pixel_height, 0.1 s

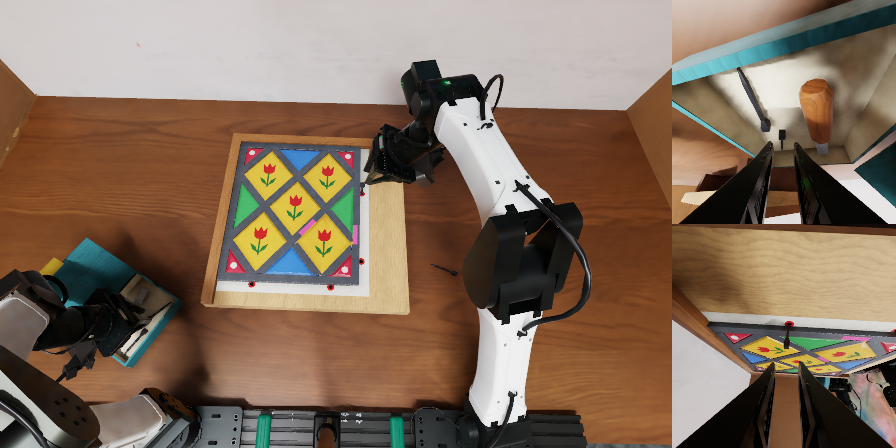R 76 602 397, -51 86 3, 0 4 -100, 22. L -362 716 143, 28 92 27, -70 0 72, 20. Camera 751, 1 90 43, 100 -2 0

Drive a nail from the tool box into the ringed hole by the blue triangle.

R370175145500501501501 L143317031501500498501
